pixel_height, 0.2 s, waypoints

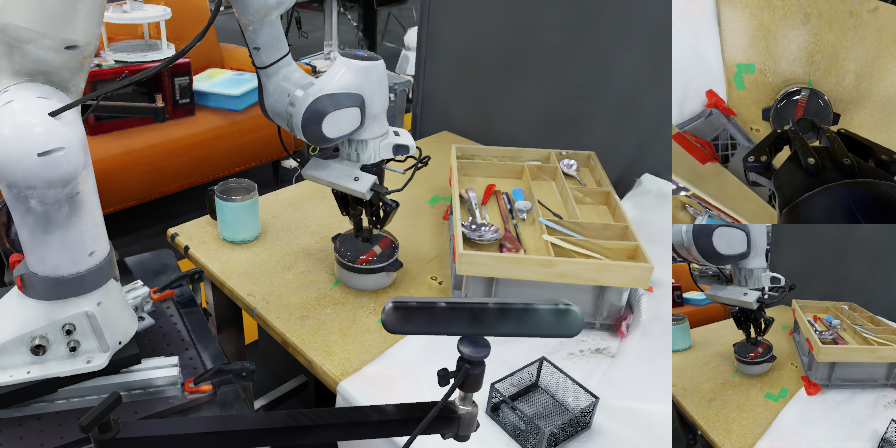R 58 617 1004, 5 100 4, -79 1 62, 32. Camera 710, 0 51 86, 100 0 0

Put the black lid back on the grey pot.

R365234095499500500468
